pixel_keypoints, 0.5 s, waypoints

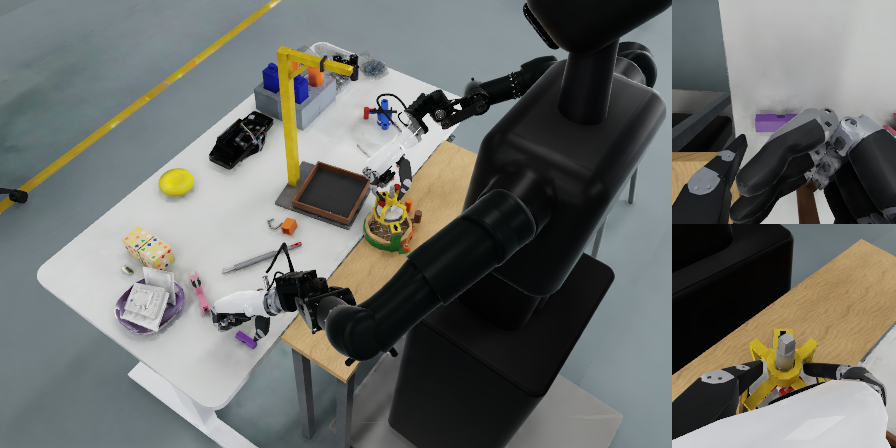R 133 -61 1350, 14 99 -1, -98 14 -13, 32, tips -15 118 192, -16 176 201, -26 128 150, -48 134 143, -69 139 137. L -199 229 1219, 0 62 78, -82 -45 35, 58, tips 57 117 194, 59 196 201, 60 135 146, 80 139 136, 101 145 128. Camera 1143, 0 -62 -78

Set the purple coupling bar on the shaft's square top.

R548389500566460500543465500i500499500 L405630522397657521427686520t500500500i500500500
